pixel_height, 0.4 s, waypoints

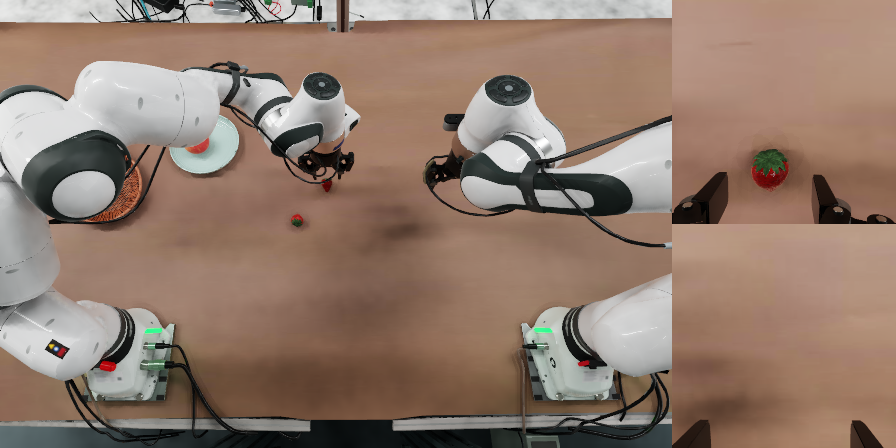R 265 871 416, 0 100 0, 100 0 1, 89. L -33 960 495, 1 100 0, 100 -1 2, 60. Camera 1024, -1 94 35, 100 1 0

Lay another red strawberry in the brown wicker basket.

R450187152500500500499 L327182019500500500501
